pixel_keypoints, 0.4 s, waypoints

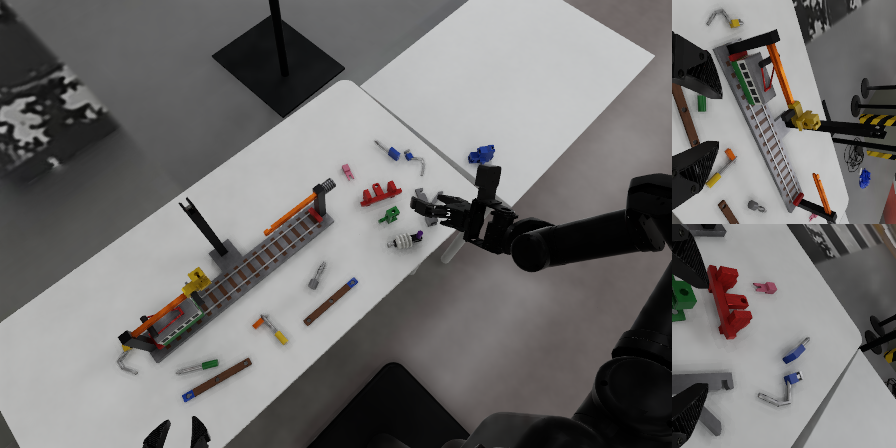R 223 -73 1082, -51 -37 78, 85 -8 52, 84. L -265 343 706, -11 -54 84, 99 -12 5, 38. Camera 1053, 0 -39 -92

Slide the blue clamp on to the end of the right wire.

R651450541610423556644418527 L329888500364795500327803500
